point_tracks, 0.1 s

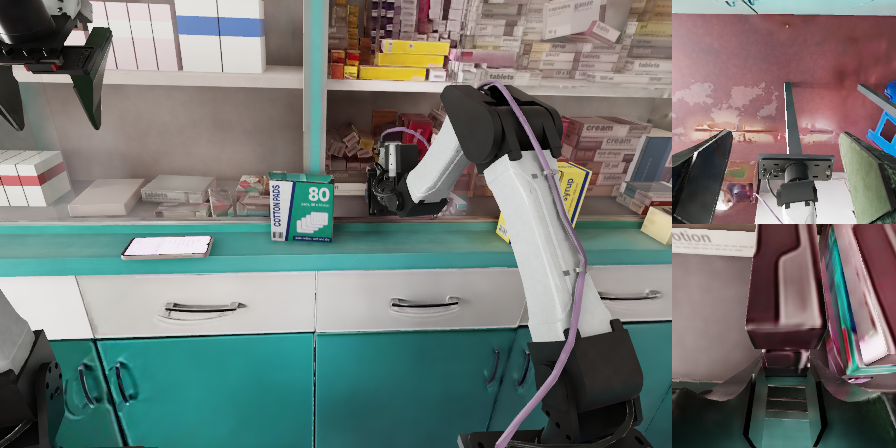R 102 -46 946, -13 -17 98, 99 -4 13, 28. L -345 -133 496, -5 60 80, 100 -2 8, 87. Camera 406, 3 -90 -44
0: (392.9, 211.2, 0.829)
1: (369.3, 204.7, 0.943)
2: (389.0, 204.0, 0.949)
10: (-4.4, 18.5, 0.400)
11: (101.8, 116.2, 0.500)
12: (10.6, 116.3, 0.492)

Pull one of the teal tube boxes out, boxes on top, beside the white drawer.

0: (393.3, 198.3, 0.820)
1: (370.8, 189.4, 0.933)
2: (387.9, 189.0, 0.938)
